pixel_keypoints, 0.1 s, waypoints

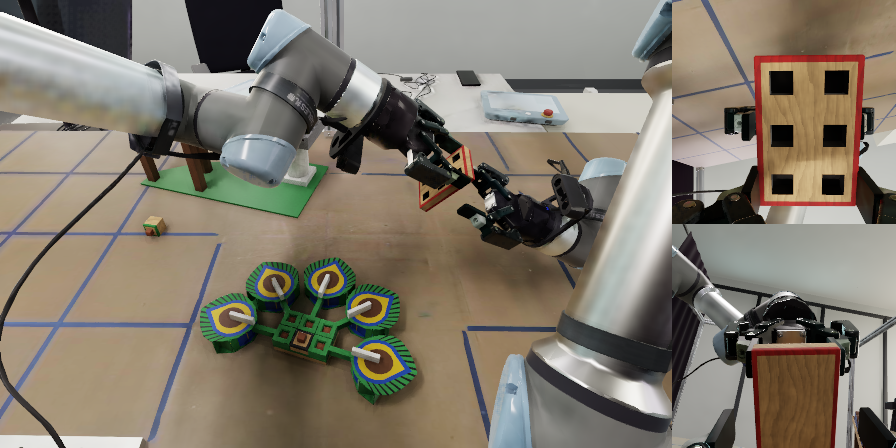R 190 -58 586, -89 -36 -28, 12 -78 62, 85. L 182 -85 554, 83 41 37, 11 -78 61, 64. Camera 587, -1 -75 -67

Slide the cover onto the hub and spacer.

R675483498619481495614405500 L561350500623399478625429522
